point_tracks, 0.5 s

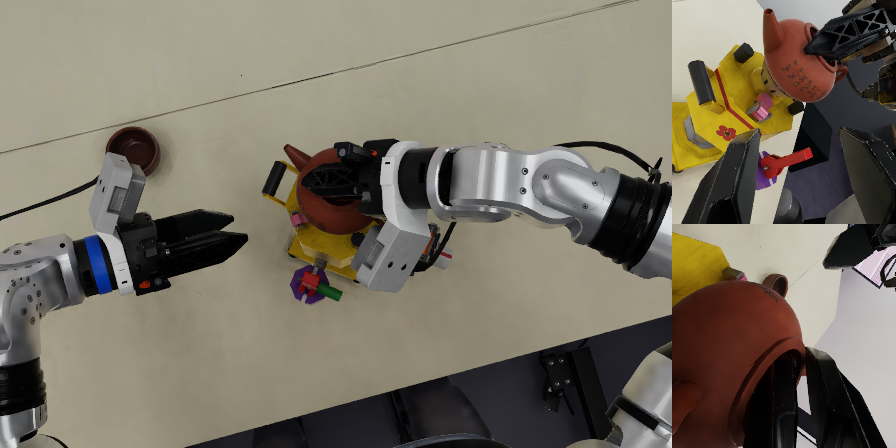R -18 -37 634, -79 -1 62, -61 -14 -78, 7. L -97 6 634, 91 -25 32, 40 35 -85, 44. Camera 833, 0 -21 -98
0: (432.5, 178.6, 0.559)
1: (325.5, 185.7, 0.644)
2: (306.5, 180.1, 0.623)
10: (91.2, 266.5, 0.595)
11: (237.9, 243.8, 0.607)
12: (218.9, 218.1, 0.661)

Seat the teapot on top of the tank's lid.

0: (427.9, 177.6, 0.555)
1: (330.3, 187.5, 0.649)
2: (299.1, 179.1, 0.618)
10: (91.3, 266.7, 0.596)
11: (238.0, 243.8, 0.607)
12: (219.1, 218.3, 0.661)
